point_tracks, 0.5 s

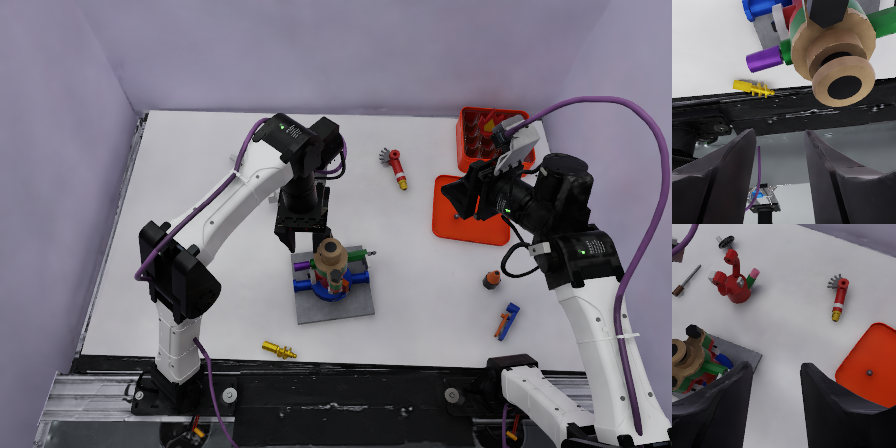R 205 -67 768, -53 -52 67, 85 -37 39, 34. L -59 37 851, 5 53 85, 100 4 -8, 35. Camera 965, 0 -51 -86
0: (513.7, 220.7, 0.688)
1: (445.3, 189.5, 0.758)
2: (469.0, 178.9, 0.779)
10: (296.4, 207.9, 0.750)
11: (318.9, 244.6, 0.849)
12: (289.6, 243.3, 0.853)

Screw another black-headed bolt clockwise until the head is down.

0: (513.8, 220.7, 0.688)
1: (445.5, 189.5, 0.758)
2: (469.1, 178.9, 0.779)
10: (305.4, 197.4, 0.761)
11: (323.6, 221.6, 0.874)
12: (296.8, 232.4, 0.866)
